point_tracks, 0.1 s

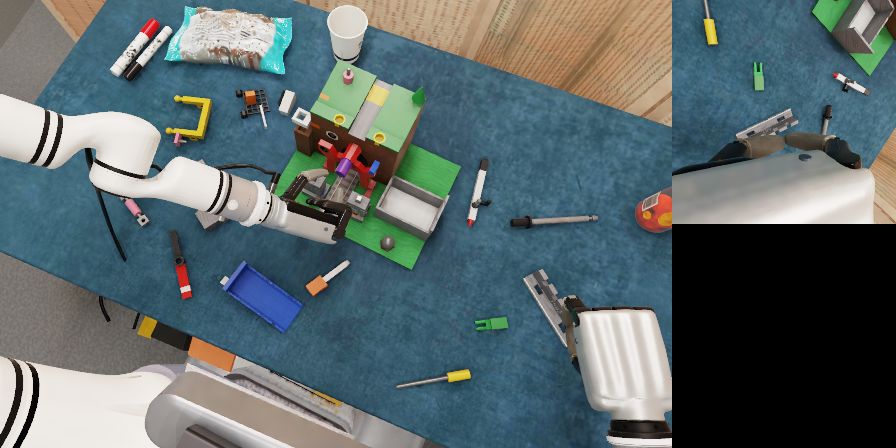R 297 129 569, -5 -8 100, -13 -99 -8, 0, tips -4 84 120, -1 111 126, -9 86 77, -27 86 72, -46 90 69. L -7 -66 708, 49 -71 51, 58 70 42, 29, tips -2 70 134, 0 123 142, 10 86 85, 28 87 81, 46 93 78. Camera 767, 0 -30 -95
0: (635.7, 360.6, 0.449)
1: (568.4, 332.3, 0.570)
2: (567.1, 317.2, 0.568)
3: (-0.004, 0.084, 0.120)
4: (-0.001, 0.111, 0.126)
5: (-0.009, 0.086, 0.077)
6: (-0.027, 0.086, 0.072)
7: (-0.046, 0.090, 0.069)
10: (291.0, 237.2, 0.647)
11: (340.4, 193.9, 0.718)
12: (322.7, 171.4, 0.697)
13: (-0.002, 0.070, 0.134)
14: (0.000, 0.123, 0.142)
15: (0.010, 0.086, 0.085)
16: (0.028, 0.087, 0.081)
17: (0.046, 0.093, 0.078)

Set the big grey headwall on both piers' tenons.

0: (635.5, 360.6, 0.449)
1: (568.2, 332.3, 0.570)
2: (566.9, 317.2, 0.568)
3: (-0.004, 0.084, 0.121)
4: (-0.001, 0.110, 0.126)
10: (286.6, 239.0, 0.643)
11: (341.8, 198.5, 0.712)
12: (319.2, 172.3, 0.694)
13: (-0.002, 0.071, 0.134)
14: (0.000, 0.122, 0.141)
